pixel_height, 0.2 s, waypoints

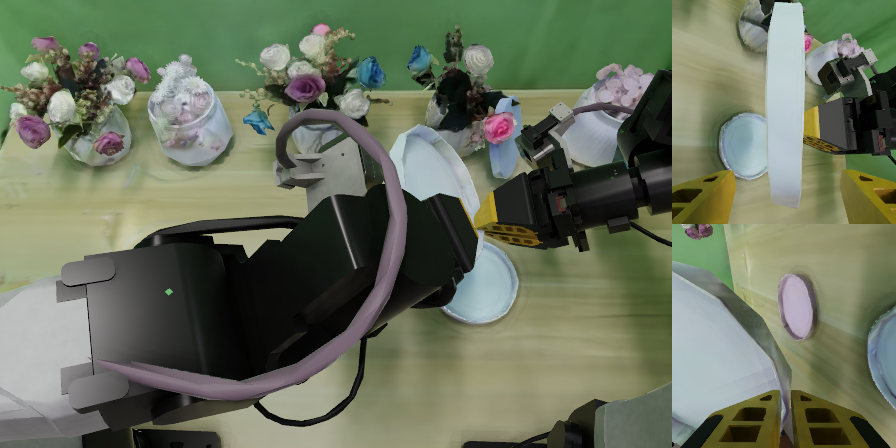R 154 441 239, -87 50 2, 50 87 -2, 4. L 65 366 187, 54 56 63, 72 -69 -1, 57. Camera 575, -1 88 47, 100 1 0

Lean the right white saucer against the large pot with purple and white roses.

R487221134500500500496 L422229202500503501501
